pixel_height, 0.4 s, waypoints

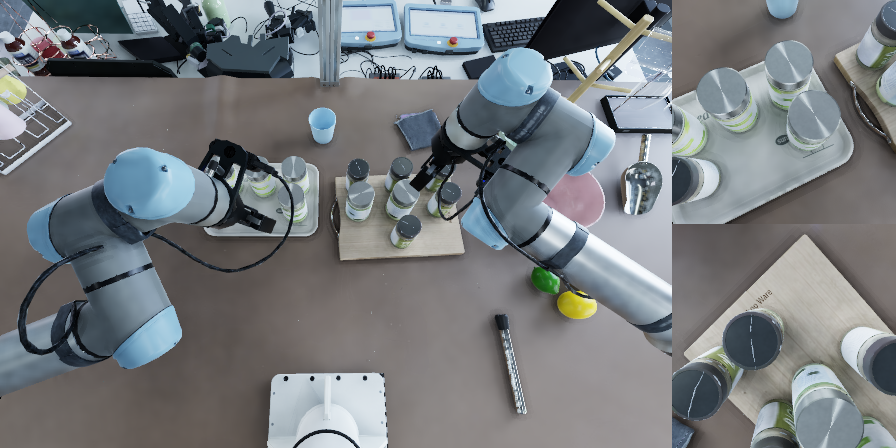R 210 620 348, -10 99 9, -65 0 -76, 88. L -172 601 238, 10 96 26, 91 2 -41, 88. Camera 814, 1 94 34, 100 -1 0

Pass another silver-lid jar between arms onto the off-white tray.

R406174190500516500499 L225214220507471497501
